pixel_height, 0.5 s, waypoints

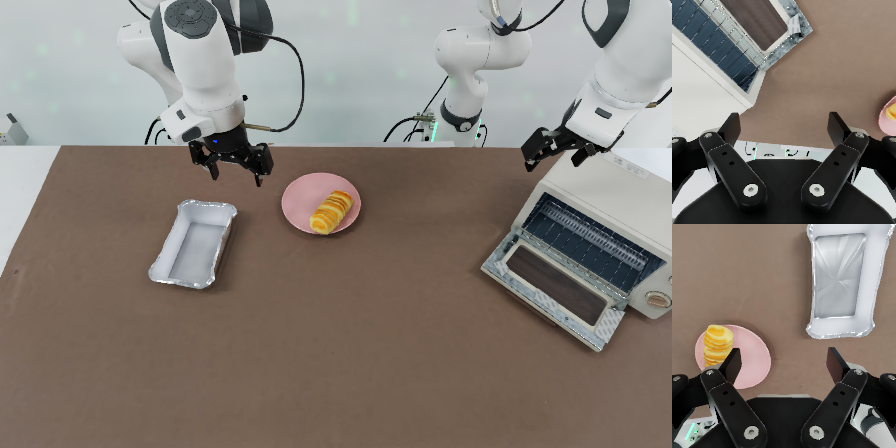R -171 643 573, 3 100 4, -98 3 19, 88. L 413 554 549, 1 98 19, -99 3 -13, 87. Camera 872, 3 81 59, 100 -4 0

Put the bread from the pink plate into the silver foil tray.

R321193115494531497500
